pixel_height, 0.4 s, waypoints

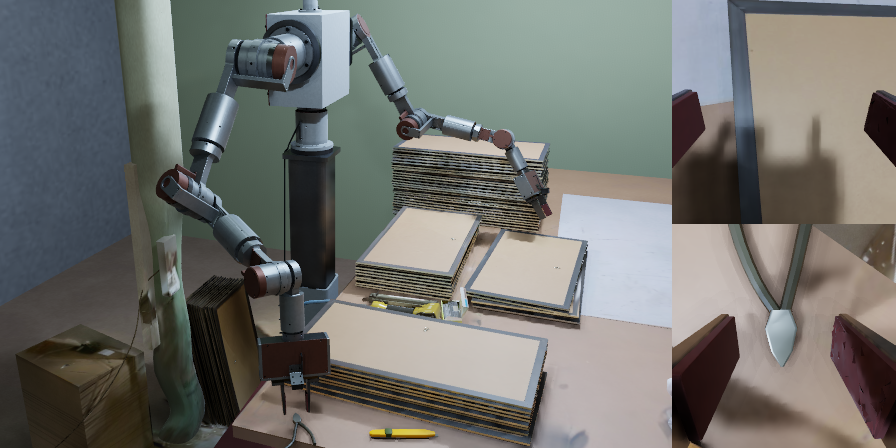R -87 885 1261, 3 99 -17, -98 0 -18, 44. L 737 788 2264, 44 80 -41, -51 -16 -85, 83. Base. Camera 925, 0 34 94, 100 0 0

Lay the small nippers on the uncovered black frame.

R297413024 L545214137500500500501 B500500500
